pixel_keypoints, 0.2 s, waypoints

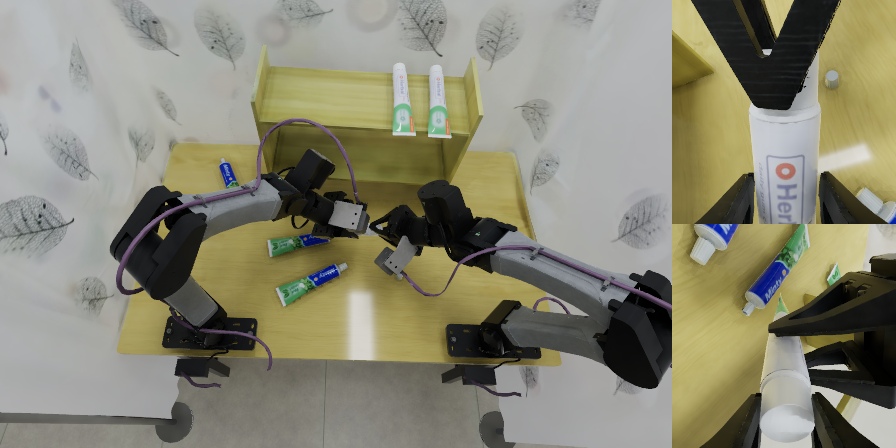R 92 12 842, -70 -3 71, -60 -51 -62, 24. L 44 9 882, 72 36 59, -28 93 -23, 32. Camera 924, 1 -46 -89

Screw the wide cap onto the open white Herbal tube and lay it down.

R588512505545515503536501508 L479476499518516502521496497
